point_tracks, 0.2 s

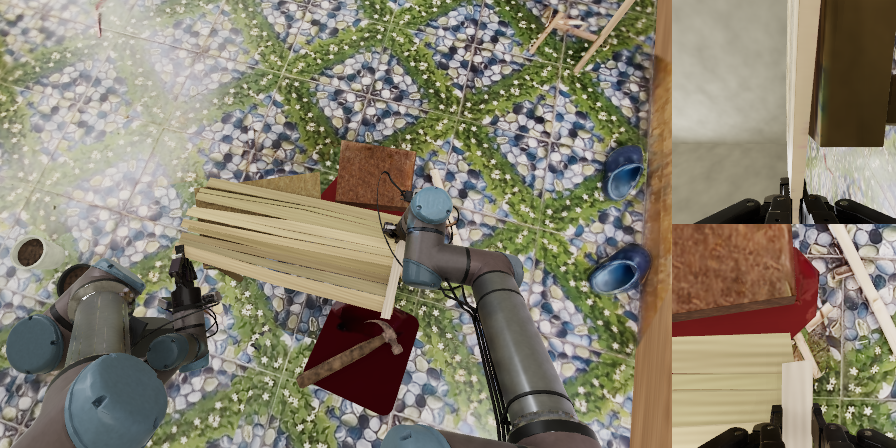R 187 46 961, 0 27 96, 96 25 -7, 25. L -437 73 969, -23 -93 27, 0 28 96, 7. Camera 959, 0 -27 -96
0: (412.4, 229.2, 0.846)
1: (395.2, 238.2, 0.963)
2: (411.0, 242.4, 0.960)
10: (185.9, 292.0, 0.937)
11: (182.9, 250.8, 0.981)
12: (178.8, 248.9, 0.956)

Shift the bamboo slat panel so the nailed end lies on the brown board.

0: (413.9, 226.9, 0.829)
1: (400.7, 237.4, 0.945)
2: (408.0, 239.3, 0.944)
10: (183.8, 291.1, 0.923)
11: (180.3, 249.2, 0.965)
12: (177.1, 247.7, 0.946)
